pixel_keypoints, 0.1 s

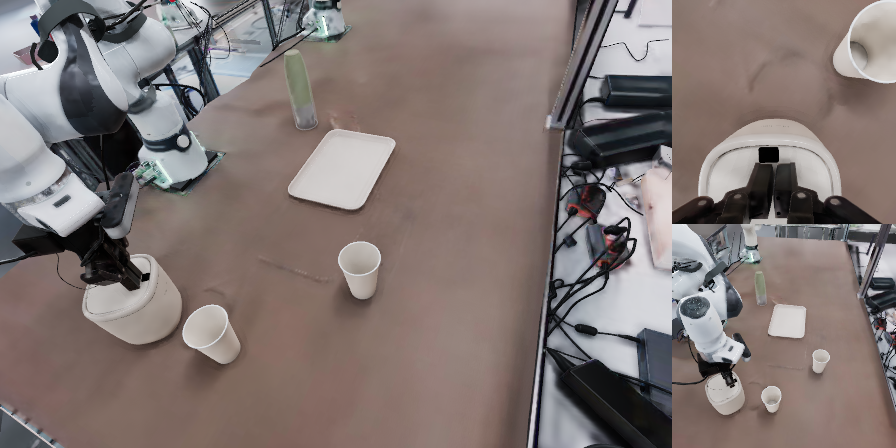R -370 97 644, 14 66 74, 23 70 -67, 1. Camera 651, -12 -66 -75

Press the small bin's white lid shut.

R250499478297546503291586461
